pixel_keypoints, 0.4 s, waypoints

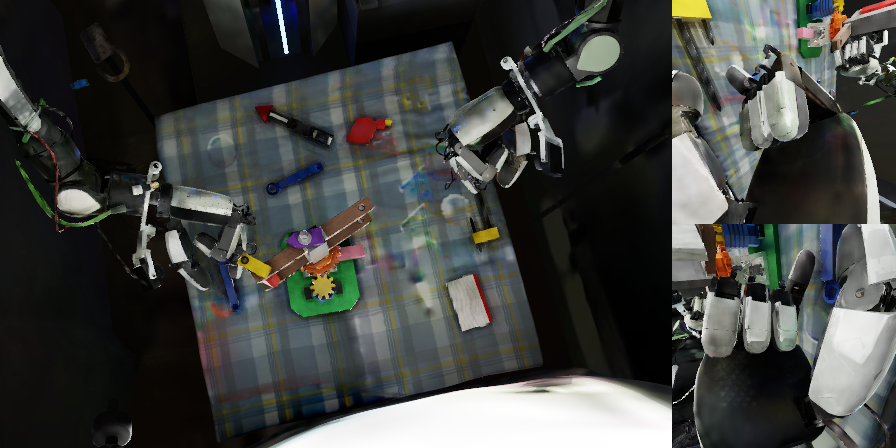R -171 77 1088, 15 64 75, -96 29 -5, 27, tips 39 102 72, 40 49 77, 22 77 8, 37 76 -6, 51 75 -20. L 224 -62 1079, 7 44 90, -97 24 -5, 25, tips 45 -95 68, 42 -43 69, 27 -70 9, 41 -69 -5, 55 -66 -17. Camera 1104, 0 -20 -98

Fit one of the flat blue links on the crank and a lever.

R364502506405570506370586506t500499500i500500500 L662371500634444500667431500t500500500i500500500
